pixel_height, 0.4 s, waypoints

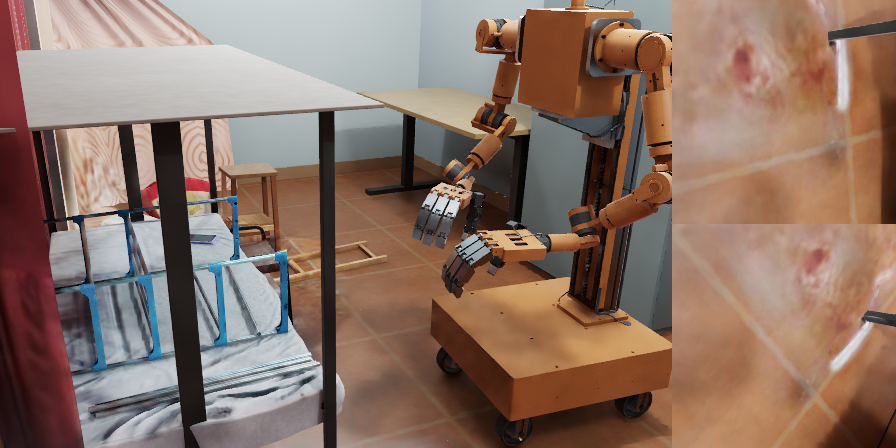R 392 781 2010, 1 100 0, 97 0 24, 114, tips -129 -30 147, -226 -162 111, -204 -195 107, -175 -220 96. L 432 779 1693, 1 97 24, -53 21 -82, 121, tips -131 38 143, -217 178 106, -192 209 105, -162 233 93. Base. Camera 964, 0 34 94, 100 0 0

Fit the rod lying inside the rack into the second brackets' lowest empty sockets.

R453237183t500500500i500500500m500500500r500500500 L495265183473546506500t500500500i501499501m500500500r501500501 B500500500
